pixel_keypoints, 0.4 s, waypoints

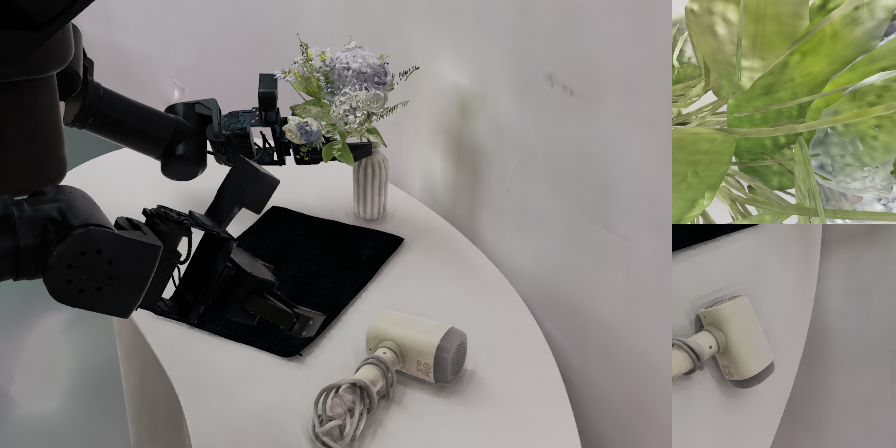R -41 90 1036, 68 28 68, 54 43 -72, 107. L 50 -147 1471, 100 -4 -8, -1 82 -58, 60. Camera 736, 0 -87 -48

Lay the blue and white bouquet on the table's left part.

L458369499531377507531350491
